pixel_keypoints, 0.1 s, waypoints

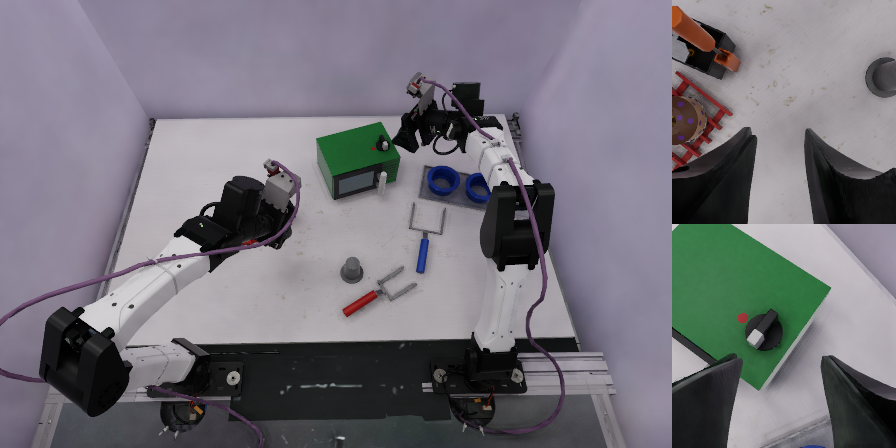R 168 -233 1027, -72 -24 65, 59 -71 39, 58. L -119 6 902, 44 -20 87, 81 49 -30, 38. Camera 941, 0 -51 -86

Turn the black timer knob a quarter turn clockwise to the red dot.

R606372503555380497568353497 L410522502457513499435490501
